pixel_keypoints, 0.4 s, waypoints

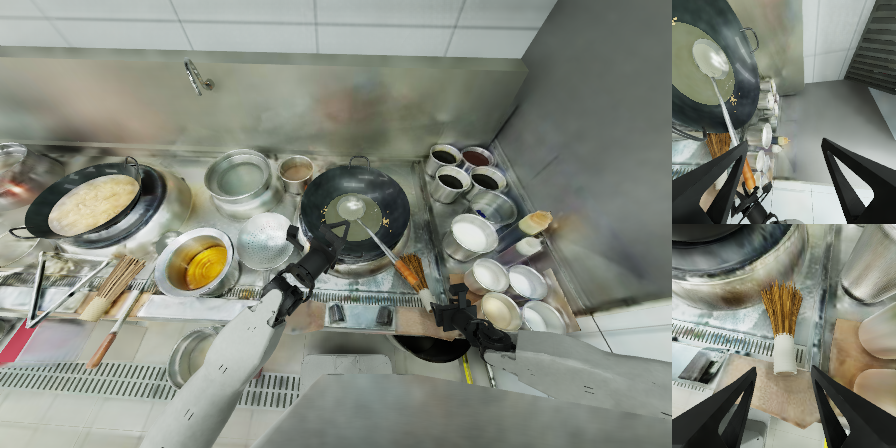R 351 264 703, -10 -12 99, 99 -13 8, 64. L 15 28 549, 59 -57 57, 22 -57 -79, 88. Base. Camera 846, 0 -54 -84

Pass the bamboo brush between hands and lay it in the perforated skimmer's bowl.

R625648554588622544614615545 L475563500511497494501532505 B500500500
